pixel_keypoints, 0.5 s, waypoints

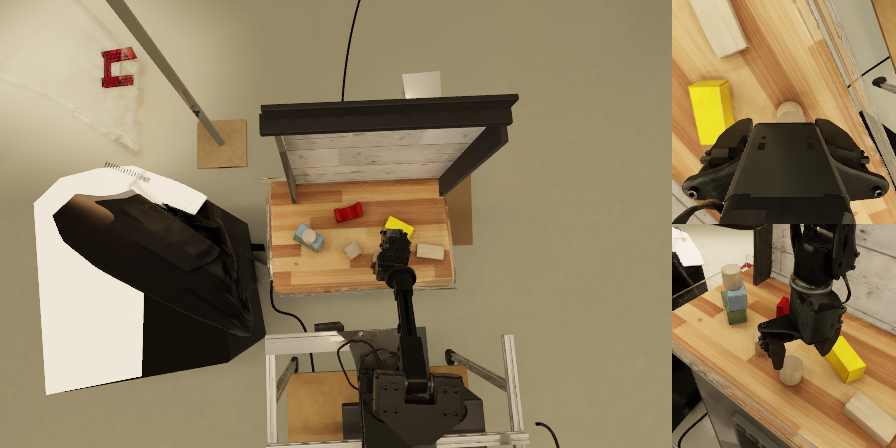R 101 62 853, -1 16 99, -47 87 -14, 51. Camera 910, 0 -16 -99

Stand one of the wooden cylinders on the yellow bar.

R552540504552524504536574503
